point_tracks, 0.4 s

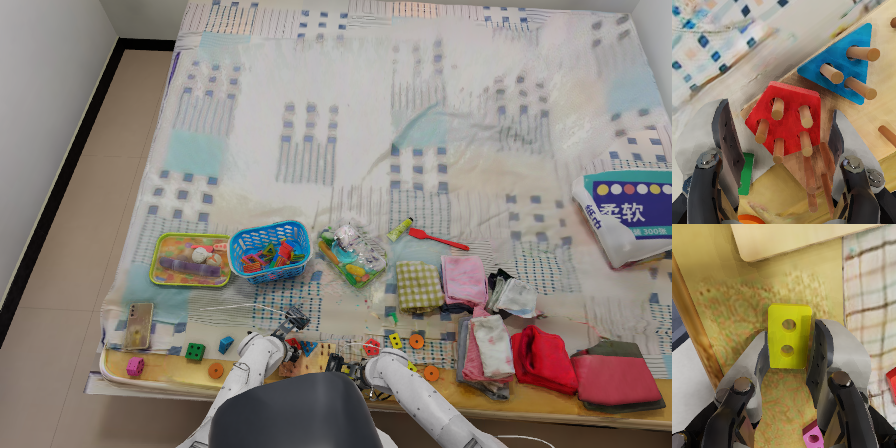R 50 459 1361, -38 33 86, 30 -84 46, 27. L -137 372 1378, 24 16 96, 78 56 -28, 63. Camera 1428, 0 -47 -88
0: (370.2, 374.2, 1.257)
1: (350.3, 383.8, 1.350)
2: (354.7, 368.5, 1.371)
10: (276.8, 350.0, 1.263)
11: (301.3, 354.4, 1.366)
12: (281.0, 337.3, 1.389)

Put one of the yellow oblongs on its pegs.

0: (370.2, 374.2, 1.257)
1: (350.7, 382.6, 1.352)
2: (354.4, 369.6, 1.370)
10: (273.5, 347.3, 1.219)
11: (298.2, 351.7, 1.323)
12: (278.6, 335.2, 1.345)
